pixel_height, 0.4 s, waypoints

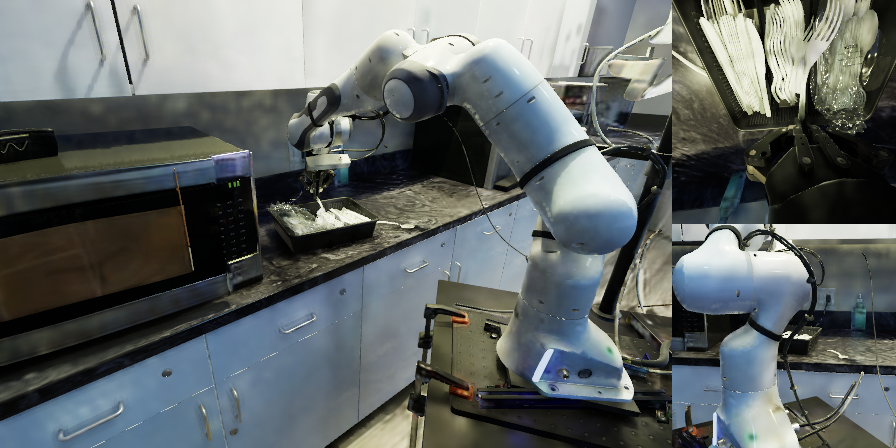R -73 396 1137, -8 97 21, -94 -1 -33, 10. Camera 511, 0 41 91, 100 0 0

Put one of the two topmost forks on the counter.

R330192115500484496490
